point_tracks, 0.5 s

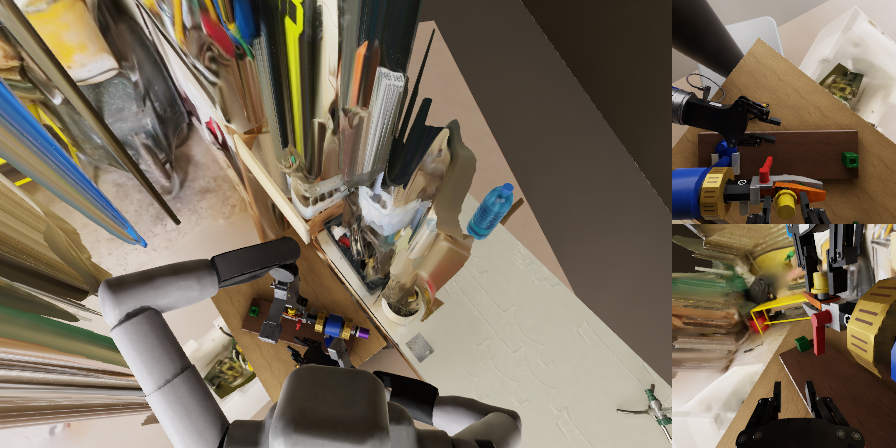R -120 354 1143, -85 -39 34, 51 -54 67, 28. L -123 238 1092, -3 59 81, -97 -21 12, 34. Camera 1202, 1 -47 -88
0: (329.9, 366.1, 1.102)
1: (290.3, 351.2, 1.128)
2: (299.8, 339.1, 1.159)
10: (289.1, 289.7, 0.995)
11: (283.0, 306.7, 1.095)
12: (301.3, 311.3, 1.089)

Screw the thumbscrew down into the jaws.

0: (329.9, 366.2, 1.102)
1: (290.3, 351.2, 1.128)
2: (299.8, 339.1, 1.159)
10: (288.5, 289.5, 0.994)
11: (282.9, 313.9, 1.081)
12: (299.1, 303.0, 1.102)
